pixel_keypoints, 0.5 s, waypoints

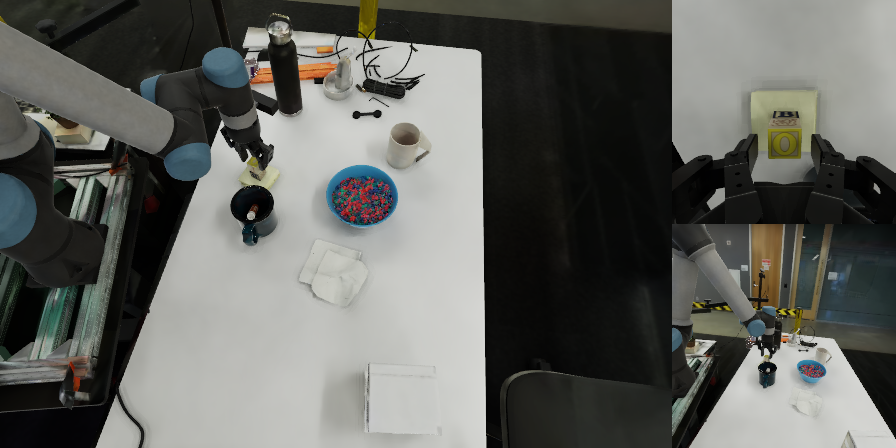R -207 -160 966, -1 46 89, 87 44 -22, 48. Camera 878, 0 -45 -89

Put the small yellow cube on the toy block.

R378305385381357399405374398
